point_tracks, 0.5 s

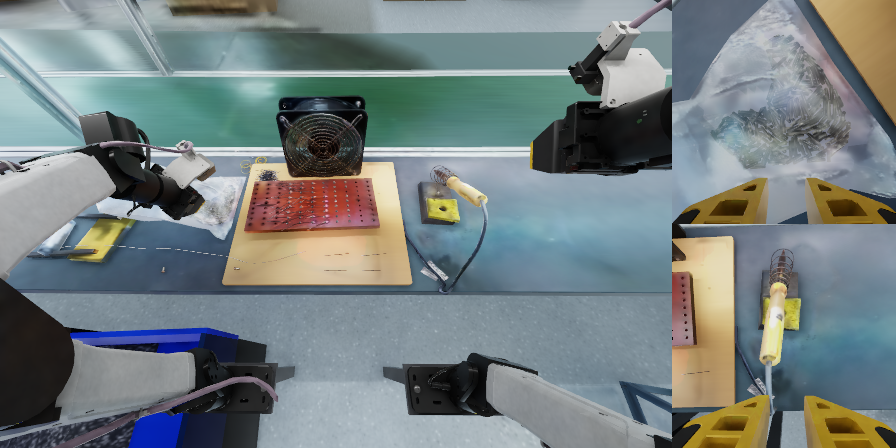R 286 -88 319, 2 -2 100, 100 2 -2, 17. L -331 -59 547, -2 3 100, 80 61 0, 18. Camera 550, -1 -50 -87
0: (676.0, 120.5, 0.199)
1: (536.0, 157.7, 0.319)
2: (564.0, 158.0, 0.319)
10: (152.5, 188.7, 0.427)
11: (198.1, 203.0, 0.547)
12: (185.0, 193.0, 0.547)

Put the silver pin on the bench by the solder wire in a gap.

0: (676.2, 120.4, 0.199)
1: (535.7, 157.5, 0.319)
2: (564.5, 157.9, 0.318)
10: (107.9, 281.4, 0.412)
11: (157.9, 251.8, 0.528)
12: (139.1, 254.1, 0.523)
